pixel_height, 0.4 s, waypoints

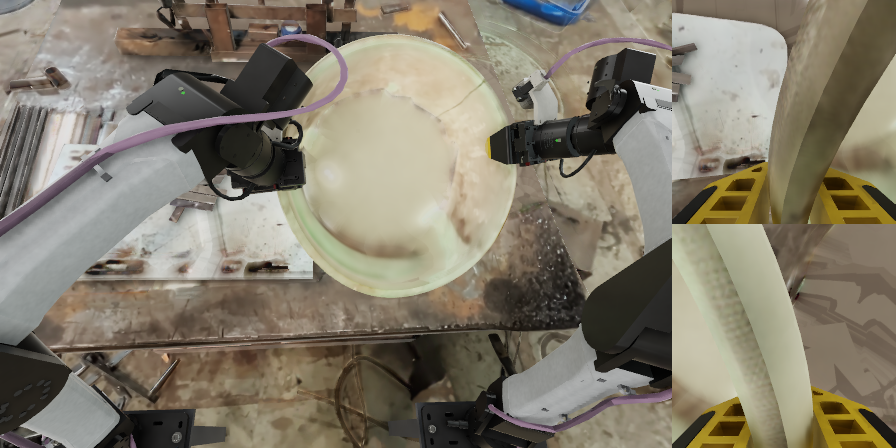R 309 487 428, -46 75 48, 87 27 41, 22. L -50 470 337, 19 89 42, 97 -22 3, 21. Camera 701, 6 88 48, 100 -7 0

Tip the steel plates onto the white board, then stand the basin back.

R522174177461507492478 L318200179461505490479
